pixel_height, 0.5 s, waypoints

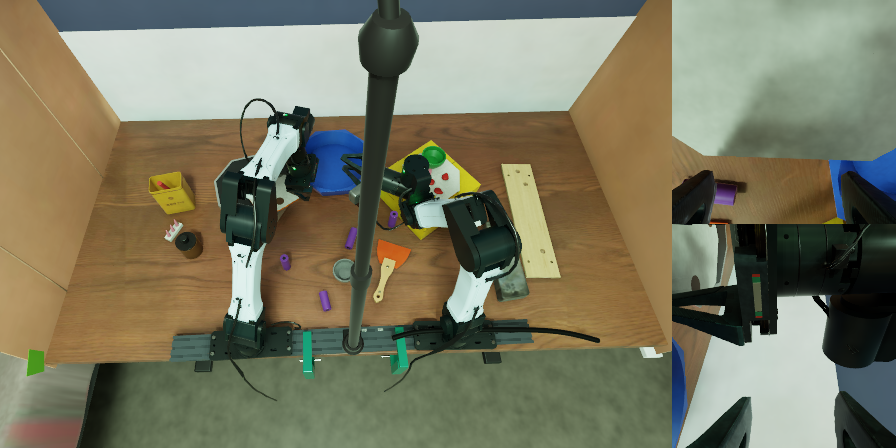R 25 778 587, -88 3 47, -2 -100 1, 39. L -82 881 584, 15 99 -4, 17 1 99, 62. Camera 992, 0 88 47, 100 0 0

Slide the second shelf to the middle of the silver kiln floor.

R347165214500500500501 L296187113504501517499
